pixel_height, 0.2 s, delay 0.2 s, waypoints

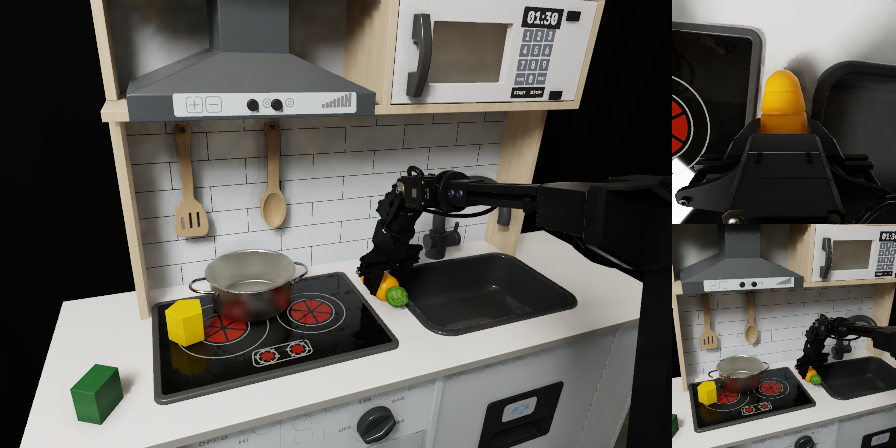R 81 329 558, -13 96 25, 88 0 47, 36. Camera 419, 2 40 92, 100 -4 0

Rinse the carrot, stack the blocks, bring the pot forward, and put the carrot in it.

R393260125500500499490
